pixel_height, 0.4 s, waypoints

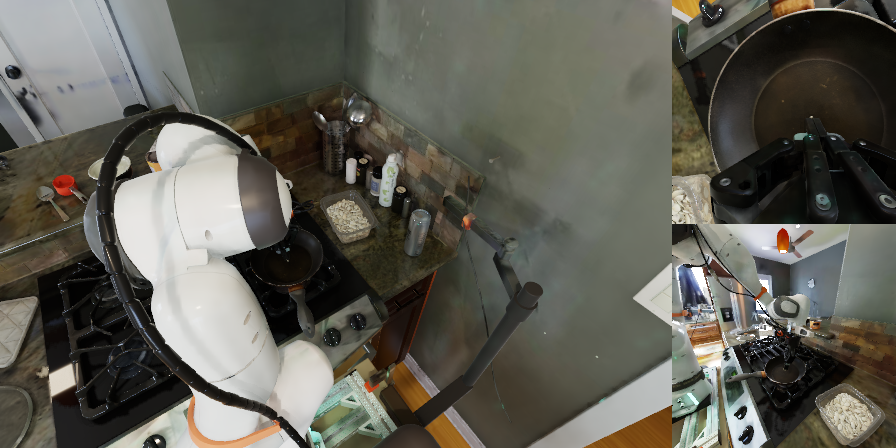R -136 792 628, 28 92 -26, -96 26 -12, 3. Camera 886, 0 73 69, 100 0 0

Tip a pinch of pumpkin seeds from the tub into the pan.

R284255090500500504499
